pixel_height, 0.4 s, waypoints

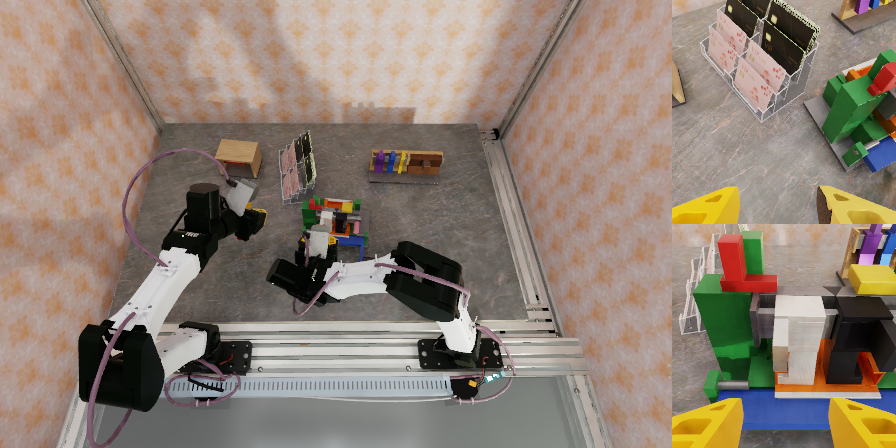R -31 856 440, 11 33 94, 99 -3 -11, 43. L -196 778 482, 42 58 70, 86 0 -51, 38. Camera 953, 1 87 49, 100 -1 0

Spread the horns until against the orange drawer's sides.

R345242112501498509529 L254210175500500500501
